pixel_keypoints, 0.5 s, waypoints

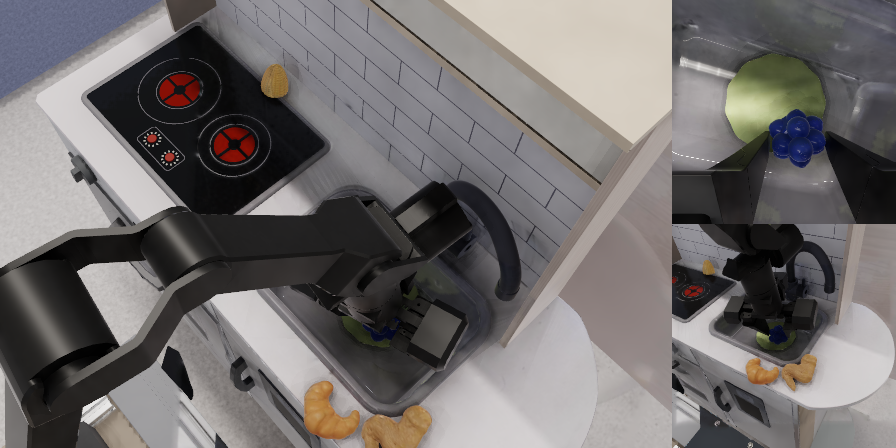R 51 106 791, 16 36 92, 84 44 -32, 42. Camera 795, 0 -46 -89

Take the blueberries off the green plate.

R539652494523687488566726490
